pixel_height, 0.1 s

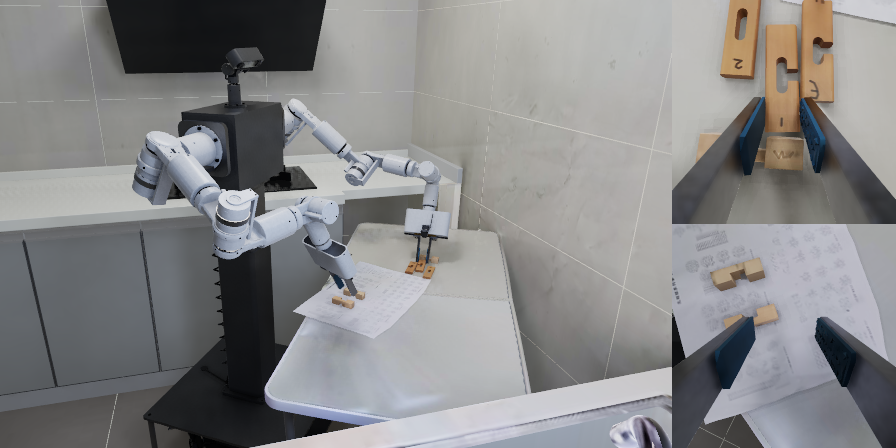R 31 690 1343, 35 89 30, 64 0 -76, 49. L 315 761 1707, -16 85 -50, -95 0 30, 27. Camera 778, 0 34 94, 100 0 0

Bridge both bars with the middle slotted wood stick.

R347286092501500499498 L422258021500500500488
